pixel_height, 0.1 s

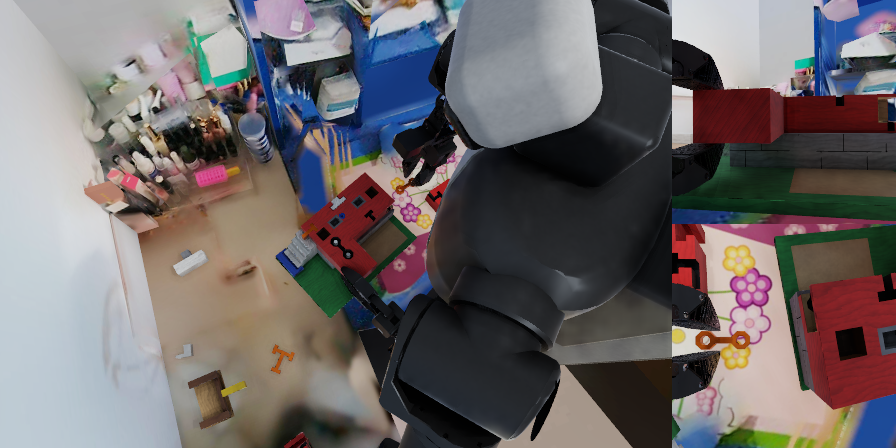R 186 960 470, -22 97 -13, -54 -1 84, 19. L 19 925 222, -68 1 73, 0 100 0, 44. Camera 1000, 0 94 34, 100 0 0

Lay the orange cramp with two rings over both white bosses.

R408183023500500500499 L345273074500500500456
